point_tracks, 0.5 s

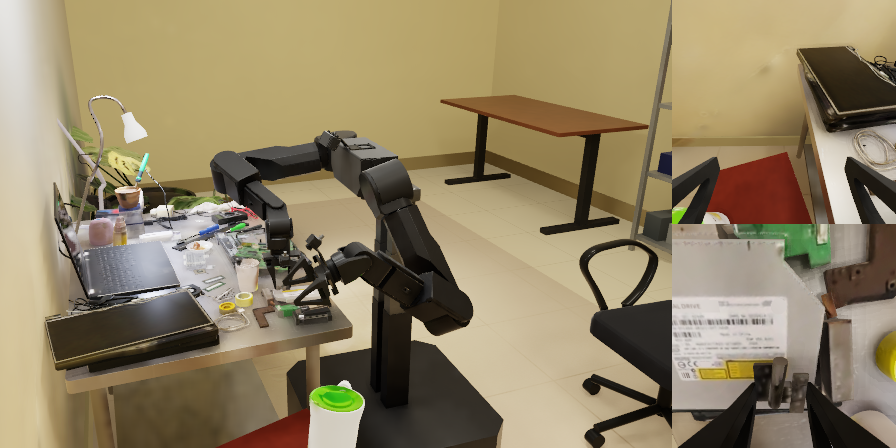R -153 172 1767, 4 98 17, -98 8 -19, 38. L -98 154 1420, -89 44 -14, -32 -35 88, 99. Base. Camera 806, 0 -94 -34
0: (279.9, 243.2, 1.746)
1: (292.3, 283.4, 1.772)
2: (272.3, 285.3, 1.761)
10: (339.6, 267.3, 1.437)
11: (286.9, 279.8, 1.472)
12: (300.3, 303.1, 1.367)
base: (0.000, 0.000, 0.000)

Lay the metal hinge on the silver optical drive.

0: (279.8, 244.2, 1.744)
1: (290.7, 284.6, 1.769)
2: (273.6, 286.2, 1.759)
10: (339.5, 267.4, 1.437)
11: (286.8, 279.9, 1.473)
12: (300.2, 303.1, 1.367)
